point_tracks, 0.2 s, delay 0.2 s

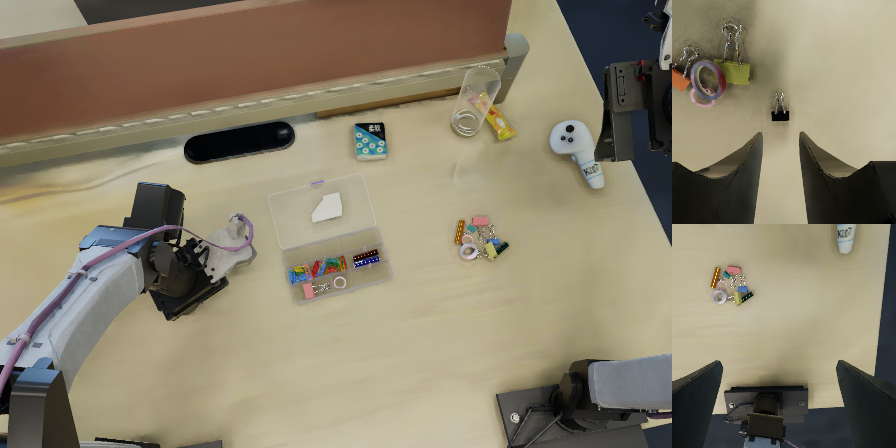R 355 -93 635, -6 -6 100, 99 -12 5, 87. L -233 120 844, 20 28 94, 52 78 -35, 27. Camera 868, 0 -38 -92
0: (714.4, 135.1, 0.515)
1: (593.2, 150.3, 0.632)
2: (680.5, 140.5, 0.637)
10: (146.8, 287.4, 0.731)
11: (194.0, 313.0, 0.836)
12: (181.1, 288.1, 0.852)

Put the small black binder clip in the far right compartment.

0: (714.4, 135.0, 0.515)
1: (593.2, 150.1, 0.632)
2: (680.5, 140.3, 0.637)
10: (148.2, 289.4, 0.738)
11: (195.1, 314.8, 0.842)
12: (182.1, 289.7, 0.858)
